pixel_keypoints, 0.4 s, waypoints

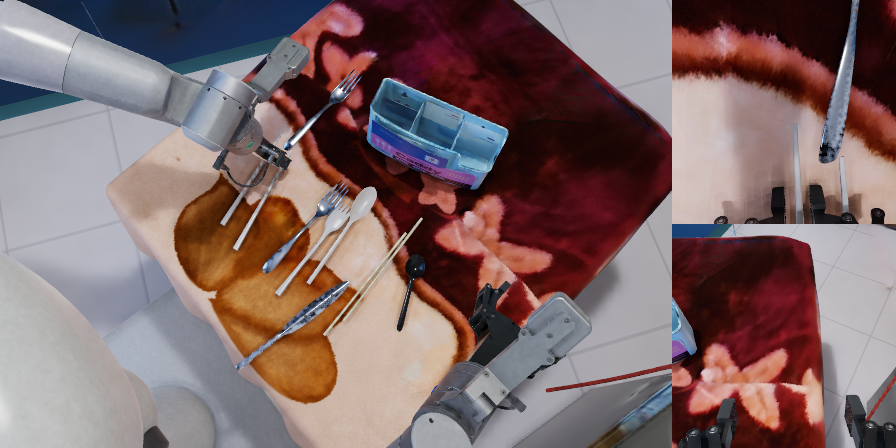R 214 104 787, 56 -40 73, 72 67 -18, 70. L -110 -110 1082, 12 8 99, 87 48 -14, 16. Camera 1020, 0 -29 -96

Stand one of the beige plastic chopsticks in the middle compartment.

L411373504442405504419387504
